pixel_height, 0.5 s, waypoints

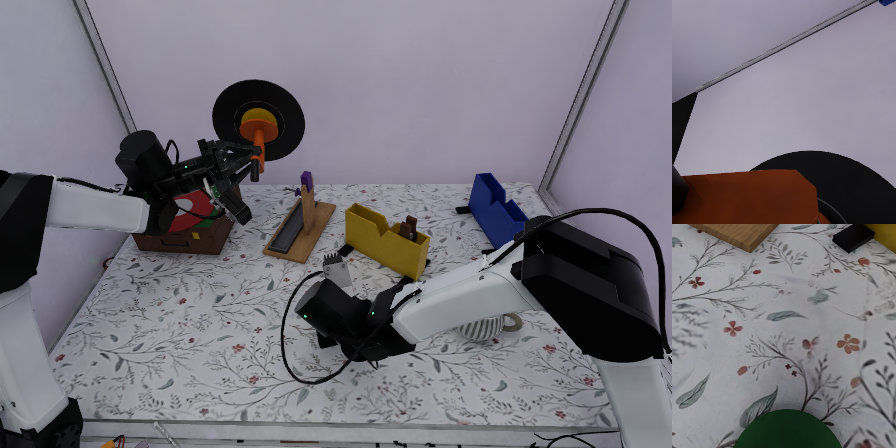R -13 607 443, -19 64 74, 97 0 25, 20. L -156 356 614, 93 -13 34, -5 88 46, 20. Camera 654, -1 65 76, 100 2 0

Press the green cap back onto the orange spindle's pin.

R336298093499500500480 L256154298500500500480
